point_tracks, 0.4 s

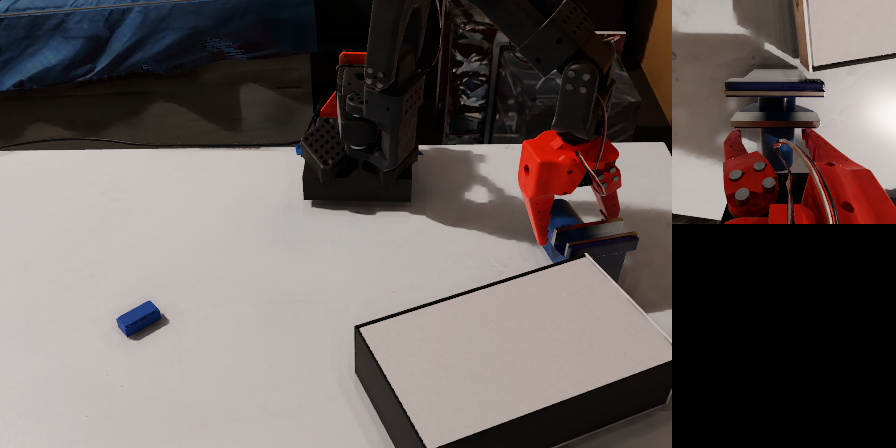R 191 6 641, 2 78 63, -98 15 -15, 51. Camera 447, -2 -77 -64
0: (590.7, 105.3, 0.566)
1: (603.4, 224.2, 0.647)
2: (524.3, 237.4, 0.636)

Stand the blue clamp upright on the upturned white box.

0: (588.9, 106.8, 0.566)
1: (601.2, 225.5, 0.647)
2: (522.3, 238.3, 0.637)
